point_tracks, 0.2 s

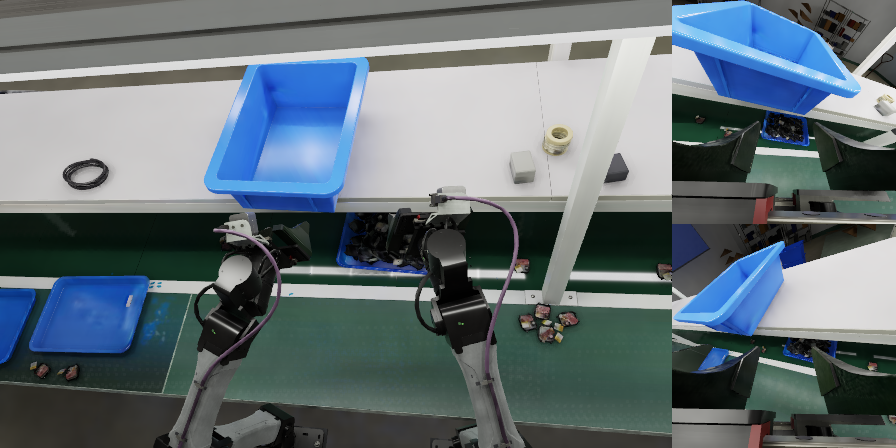R 146 -13 1007, -19 -74 64, 97 -4 23, 83. L -101 10 1067, 17 -82 54, 87 -13 -48, 83. Camera 1340, -18 -55 -81
0: (433.1, 267.9, 0.930)
1: (387.8, 218.2, 0.995)
2: (439.0, 216.0, 1.019)
10: (271.2, 282.0, 1.002)
11: (307.1, 225.4, 1.042)
12: (264.6, 232.1, 1.092)

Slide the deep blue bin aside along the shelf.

0: (426.7, 263.2, 0.931)
1: (376.5, 214.4, 0.983)
2: (420.8, 216.9, 1.033)
10: (266.0, 281.3, 0.993)
11: (288.3, 216.1, 1.019)
12: (254.8, 232.4, 1.081)
